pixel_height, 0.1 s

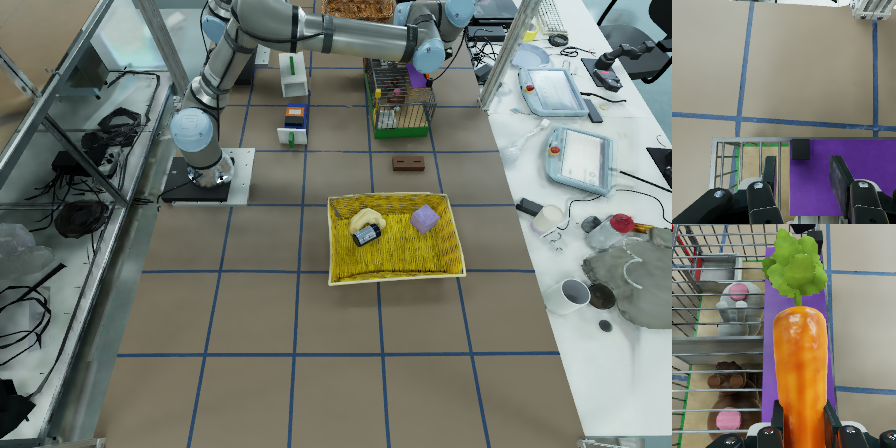R 301 748 1059, -4 87 50, 100 0 7, 28. L 295 748 1259, 42 91 3, 7 0 -100, 40. Camera 979, 0 87 50, 100 0 0

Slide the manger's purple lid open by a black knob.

R424065230500500500472 L417037206500500500501
